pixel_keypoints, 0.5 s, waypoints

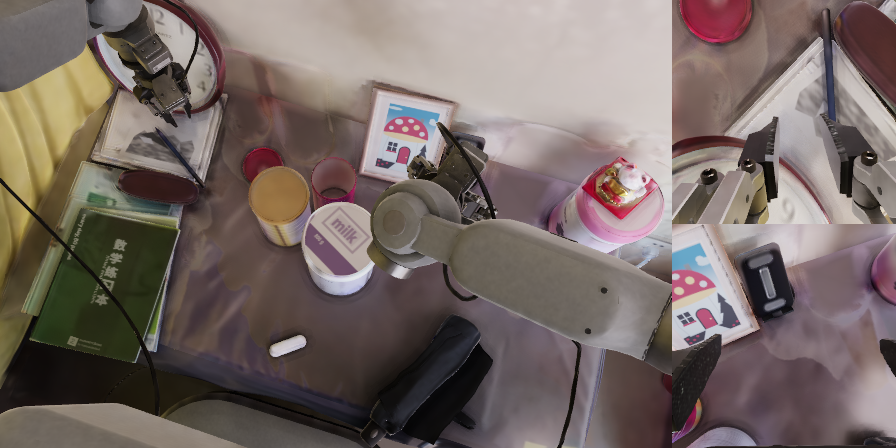R 191 -60 892, 36 -16 92, 79 58 -20, 97. L -285 -194 1052, 9 41 91, -79 59 -19, 26. Camera 1090, 0 -28 -96

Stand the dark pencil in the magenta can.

R608455500592412500652474501 L294281530310353526332330527
